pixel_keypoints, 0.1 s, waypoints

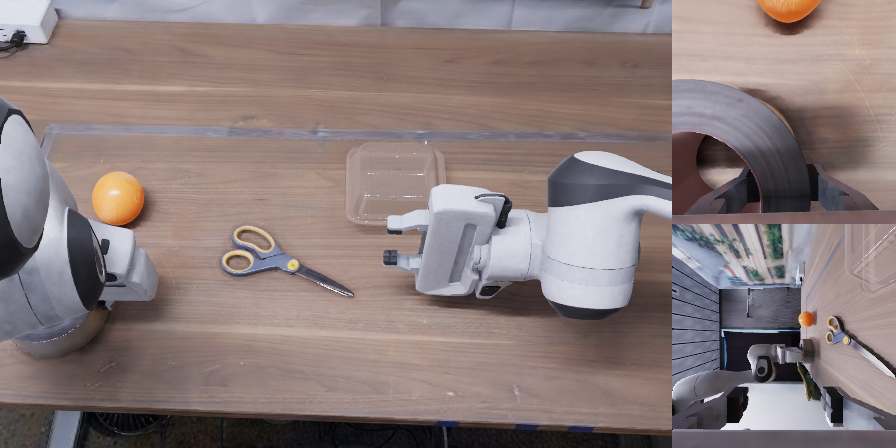R 71 23 859, -100 -2 1, -1 55 83, 63. L -331 105 940, 0 56 83, 100 2 -1, 32. Camera 872, 0 -56 -83

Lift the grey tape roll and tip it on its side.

R654531500560498498555555502 L228546500264615500249615500
